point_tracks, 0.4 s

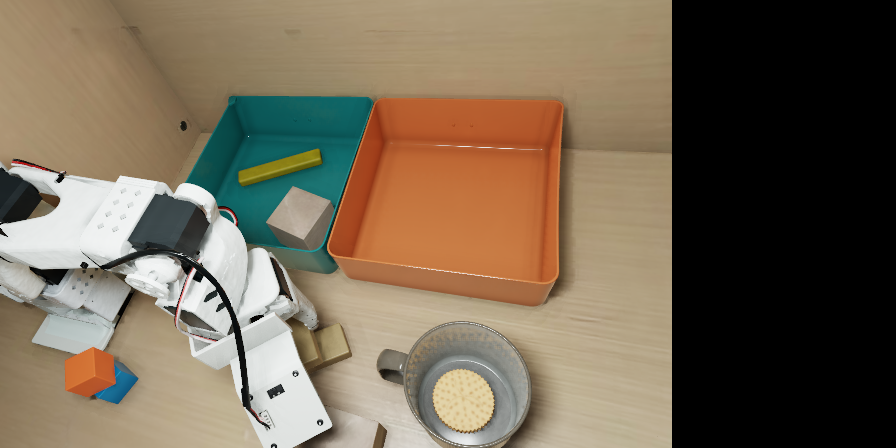R -40 89 375, 30 56 78, -90 43 3, 29. Camera 402, -24 -52 -82
0: (216.0, 259.1, 0.282)
1: (314.6, 318.2, 0.374)
2: (262.3, 343.1, 0.376)

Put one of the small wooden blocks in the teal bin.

0: (132.7, 132.2, 0.282)
1: (251.8, 223.1, 0.371)
2: (233.4, 239.2, 0.370)
